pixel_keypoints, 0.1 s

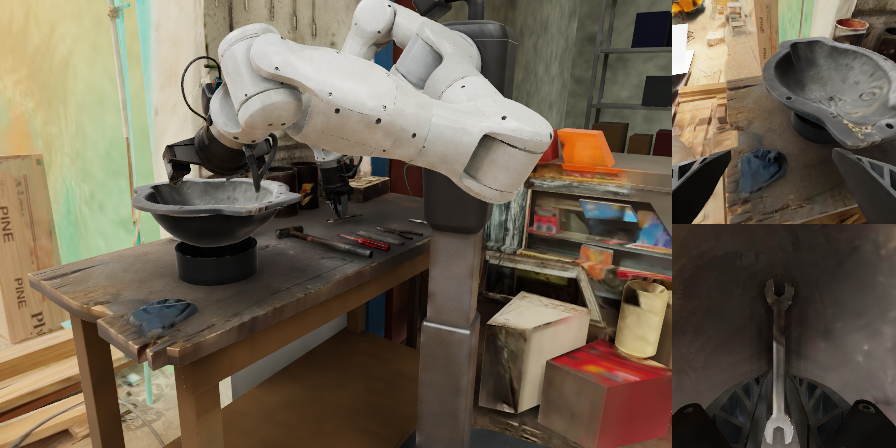R 9 -25 1440, 18 90 40, 58 23 -78, 11. L -200 -67 754, -46 35 81, 83 -16 54, 80. Camera 416, 0 -96 -29

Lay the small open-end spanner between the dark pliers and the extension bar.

R500420502501479494505481500
